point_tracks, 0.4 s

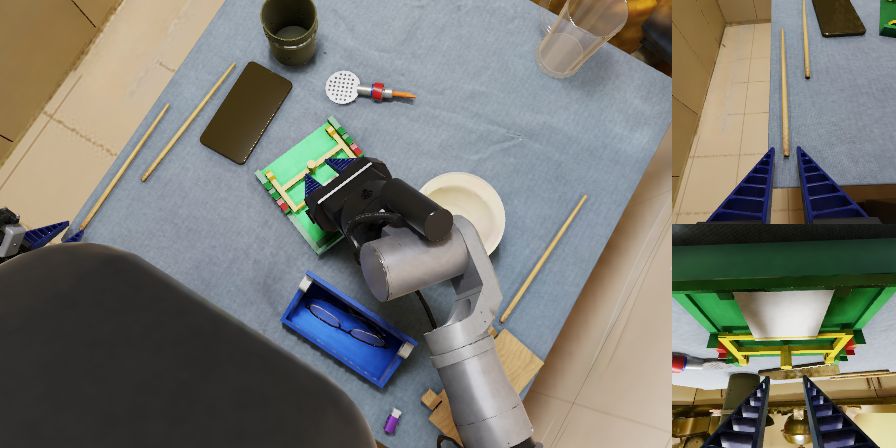R -24 -77 876, -38 -35 86, -79 60 -10, 34. L -394 9 885, 41 -57 71, 85 52 -8, 24. Camera 904, 0 -17 -99
0: (352.7, 197.3, 0.773)
1: (334.5, 160.6, 0.878)
2: (305.2, 182.6, 0.873)
10: (6.1, 281.3, 0.799)
11: (83.5, 237.7, 0.883)
12: (59.2, 222.2, 0.886)

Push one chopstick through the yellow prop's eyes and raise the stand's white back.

0: (352.5, 197.5, 0.773)
1: (334.5, 160.6, 0.878)
2: (305.0, 182.9, 0.873)
10: (12.6, 275.7, 0.807)
11: (89.1, 233.5, 0.891)
12: (64.3, 217.7, 0.894)
